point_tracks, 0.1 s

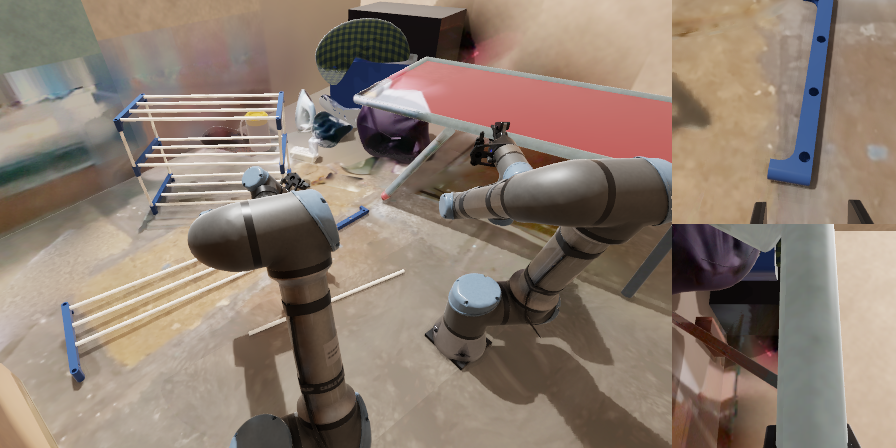R 513 -299 1141, 13 -61 78, -2 -79 -62, 34. L -115 -21 1258, 38 35 86, 78 37 -50, 45. Camera 926, -1 -77 -63
0: (502.3, 148.7, 1.048)
1: (491.2, 140.1, 1.158)
2: (495.4, 124.4, 1.125)
10: (287.3, 204.9, 1.155)
11: (310.7, 221.6, 1.241)
12: (297.3, 215.0, 1.274)

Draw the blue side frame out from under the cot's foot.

0: (501.5, 151.5, 1.048)
1: (492.0, 137.2, 1.146)
2: (493.6, 131.4, 1.134)
10: (263.4, 212.8, 1.079)
11: (287.6, 229.5, 1.173)
12: (271.9, 224.6, 1.197)
